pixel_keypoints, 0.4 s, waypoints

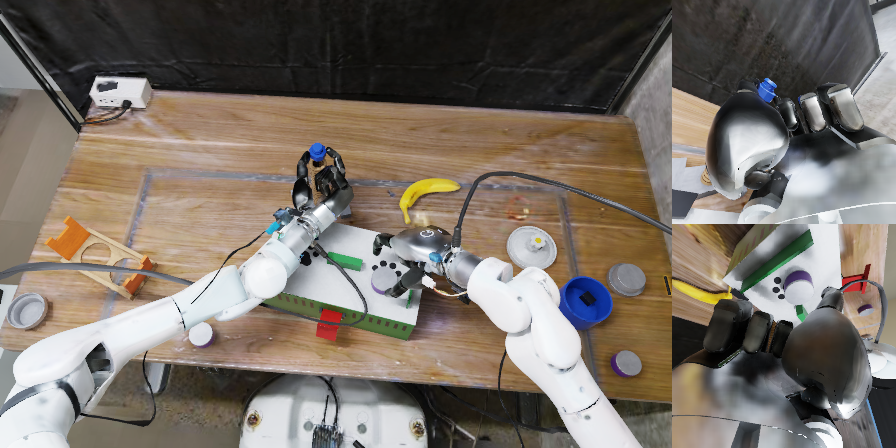R 96 92 914, -33 49 81, 20 87 -44, 71, tips -36 -121 242, -34 -206 243, -7 -144 142, 13 -146 137, 32 -150 128. L -38 -143 992, -21 -96 16, 97 -19 12, 29, tips -33 150 231, -35 190 233, -12 153 144, 5 159 133, 24 162 123. Camera 1038, 0 -46 -89

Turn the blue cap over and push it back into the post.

R580529500545538501557609498t500500500i500500500 L494478499486393497477395501
